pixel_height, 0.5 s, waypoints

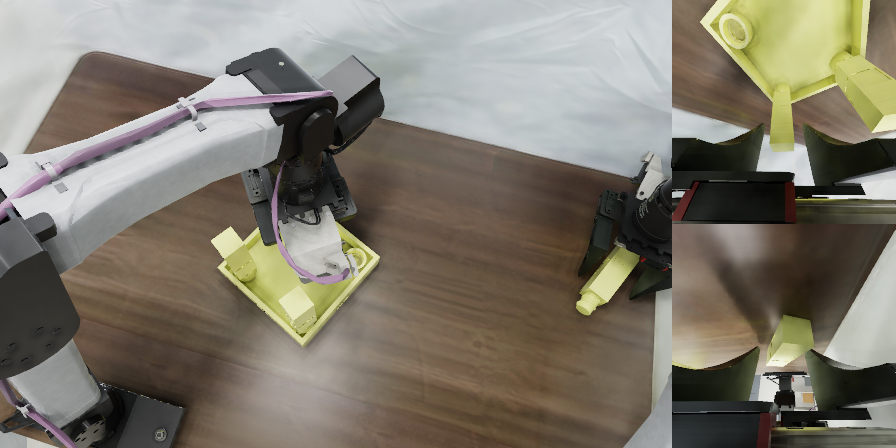R 390 665 183, -10 98 -19, 89 1 -45, 72. L -58 580 279, -3 100 1, -94 -2 -34, 62. Camera 683, 0 93 37, 100 0 0

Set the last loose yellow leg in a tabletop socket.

R610277018500500500501 L295190107501379497499
